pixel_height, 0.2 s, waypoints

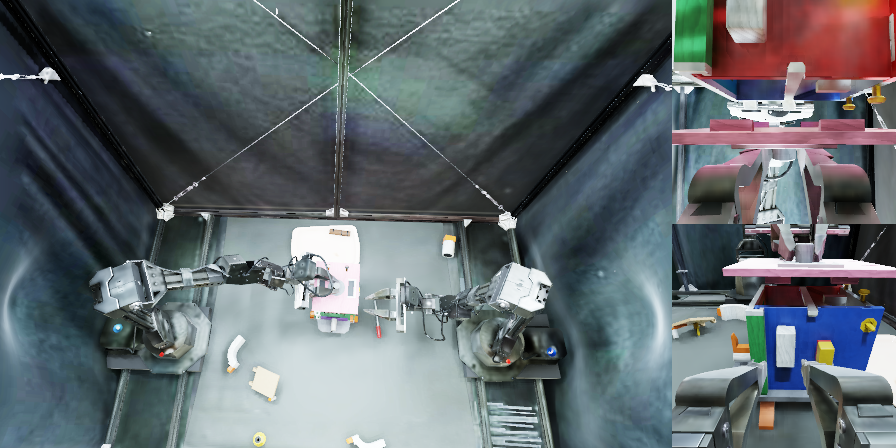R 115 1141 302, -98 18 7, 7 -1 100, 28. L 20 1059 330, 93 36 -6, 6 0 100, 18. Camera 1254, 2 90 44, 100 -2 0

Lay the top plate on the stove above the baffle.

R368304110499501500499 L335289185500501502482
